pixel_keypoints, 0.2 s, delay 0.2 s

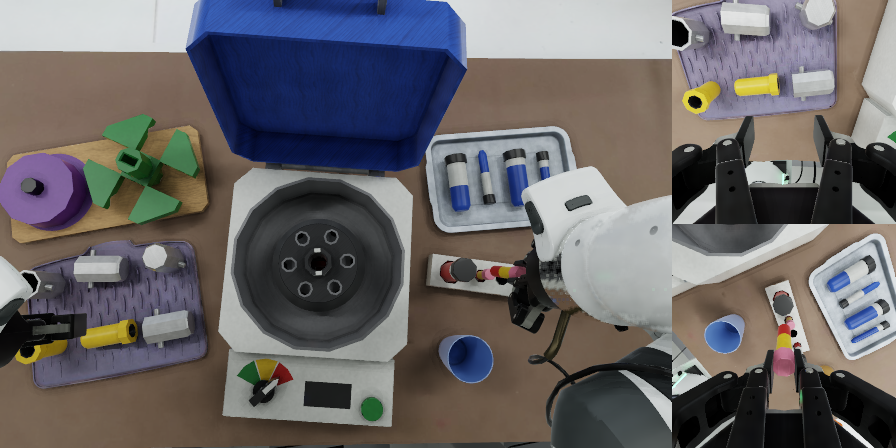R 237 65 550, 7 14 99, 44 -89 10, 21. L -361 133 558, -2 16 99, 100 -7 4, 51. Camera 851, 2 -16 -99

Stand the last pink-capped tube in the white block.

R743570621704583597707563593 L154665500
